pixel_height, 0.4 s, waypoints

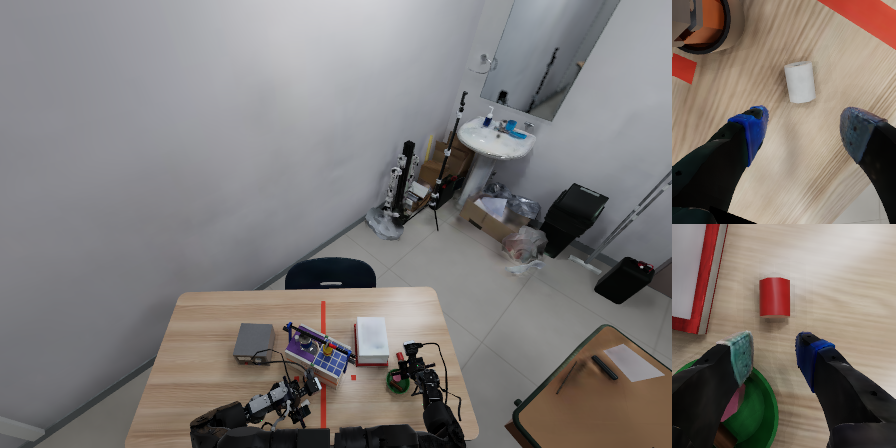R 282 1176 418, -12 81 57, 98 0 21, 26. L -103 1169 279, 22 97 13, 48 1 -88, 48. Camera 1222, 1 71 70, 100 -2 0

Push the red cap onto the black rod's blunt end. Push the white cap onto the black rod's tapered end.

R401358019501502500520 L305405013501501499501
